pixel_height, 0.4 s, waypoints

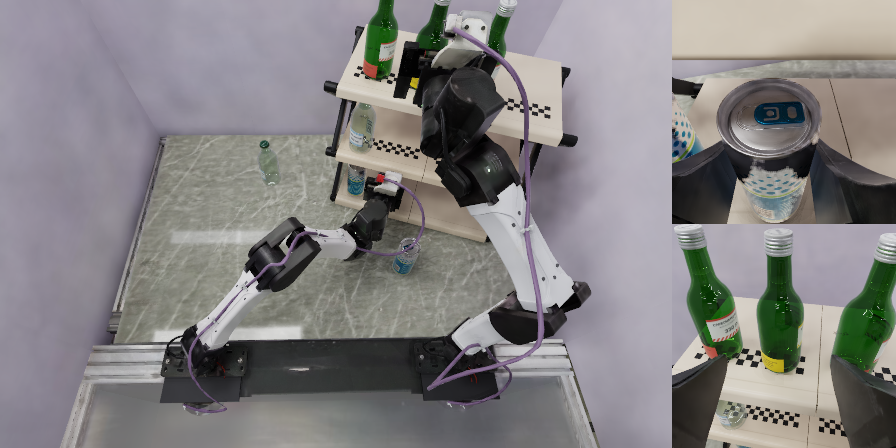R 180 389 548, 13 -13 98, 99 0 -13, 85. L 164 832 638, 29 -8 95, 96 2 -29, 52. Camera 949, 2 86 51, 100 -2 0

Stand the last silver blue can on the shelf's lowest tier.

R438064561500500500501 L387180116490501502459
